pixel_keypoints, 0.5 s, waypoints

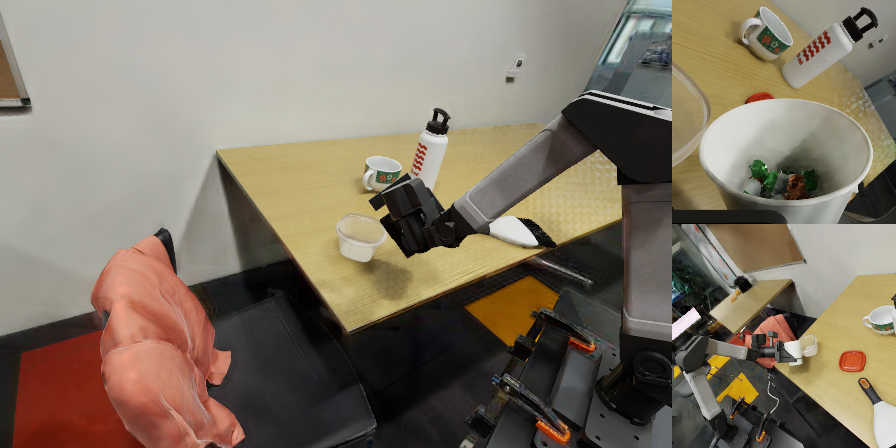R 205 22 776, 21 -19 96, 78 -56 -28, 68. Camera 534, 14 -83 -55

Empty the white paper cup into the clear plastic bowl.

R592525515577525512603488514
